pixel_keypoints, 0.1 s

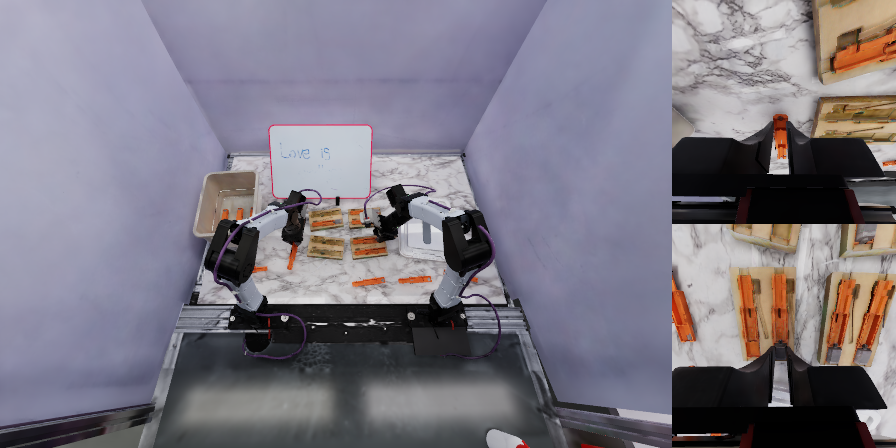R 168 53 1028, -55 48 68, -12 -85 51, 19. L -159 69 1039, 3 28 96, 99 13 -7, 22. Camera 957, 0 -49 -87

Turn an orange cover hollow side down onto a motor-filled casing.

R566497496544523502543516492 L453513488462524490457523489
